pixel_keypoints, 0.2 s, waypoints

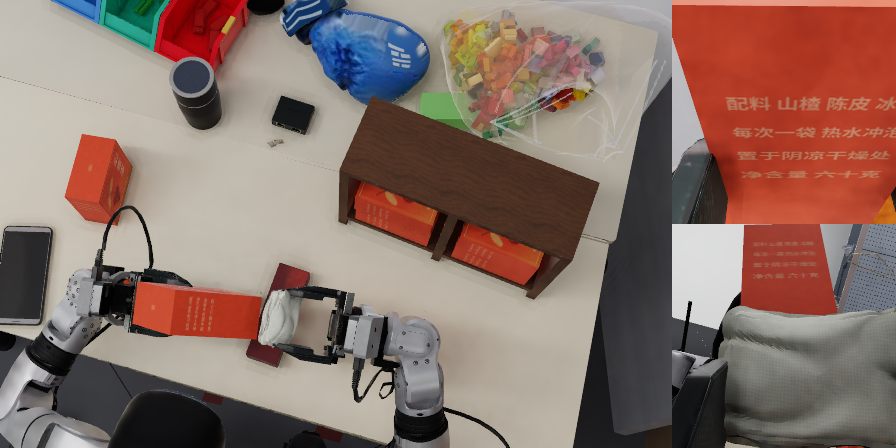R -63 113 1102, -96 -18 -19, 18 -98 4, 56. L -192 104 1154, 83 8 -56, -12 99 -3, 49. Camera 1392, 0 -29 -96

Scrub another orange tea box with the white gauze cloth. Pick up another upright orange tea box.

R544640495449641476454595476 L293597499347621484349589484
